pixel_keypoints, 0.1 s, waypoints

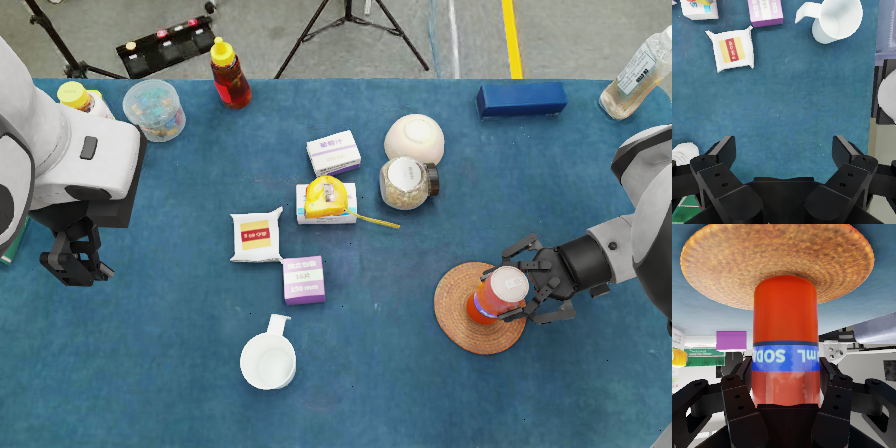R 252 111 761, -89 40 23, 29 87 -39, 54. L -256 12 562, -1 40 91, -4 91 -40, 85. Camera 831, 0 -38 -93

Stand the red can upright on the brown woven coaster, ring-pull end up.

R737561502655589491665619512
